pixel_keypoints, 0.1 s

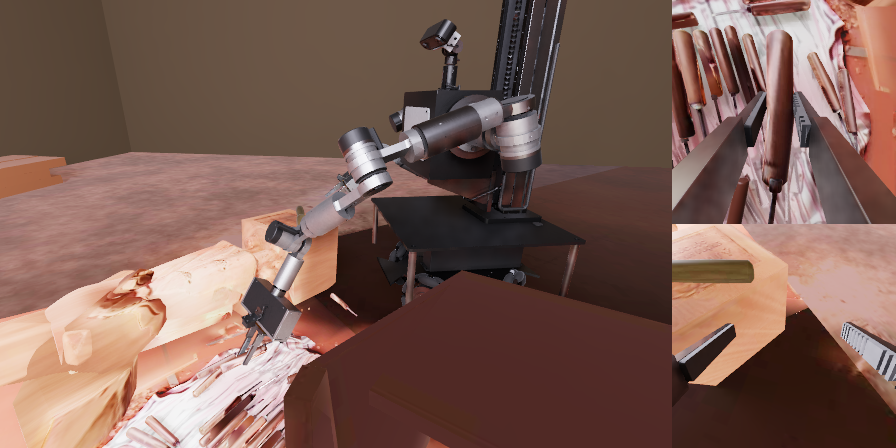R -31 -113 1501, -78 61 13, -10 -34 94, 92. L -222 320 843, -47 88 4, -64 -37 68, 21. Camera 702, 0 -94 -34

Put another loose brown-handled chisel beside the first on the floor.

R515435500 L432633501408694492412702509
